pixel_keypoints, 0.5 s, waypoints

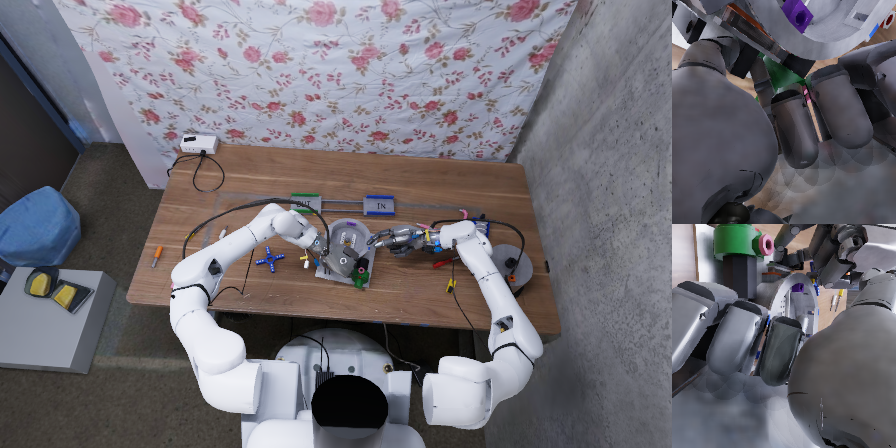R 125 72 1244, -84 52 -15, 22 6 -97, 63, tips -66 -128 230, -64 -204 232, -21 -142 134, -1 -145 130, 17 -145 120. L 18 155 1313, 10 5 99, 97 23 -11, 11, tips -72 156 213, -73 178 214, -35 150 115, -15 151 116, 7 157 113. Camera 1264, 2 -51 -86

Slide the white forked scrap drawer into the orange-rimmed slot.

R568504500535531504544536496t500500500i500501500 L503569503509566503503564502t500500500
